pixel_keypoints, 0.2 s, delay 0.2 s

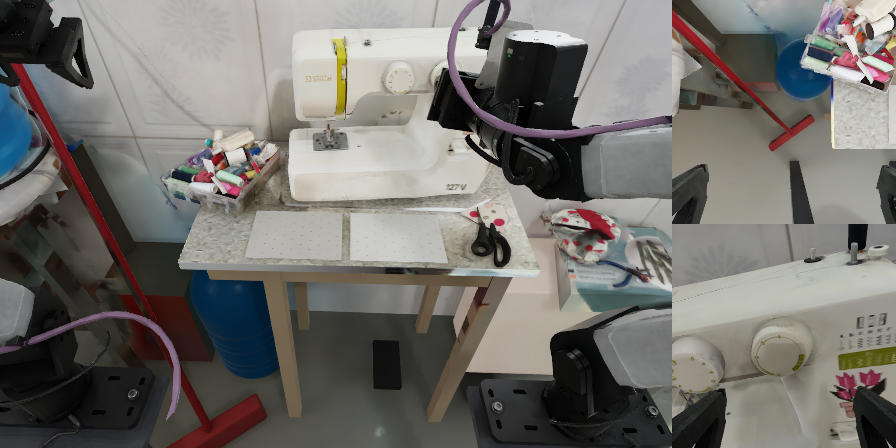R 182 -195 562, -7 -58 81, 98 10 15, 67. L -359 -182 488, 0 34 94, 100 3 -2, 90. Camera 504, 1 -73 -69

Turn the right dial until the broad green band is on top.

R645331565589285555641297553
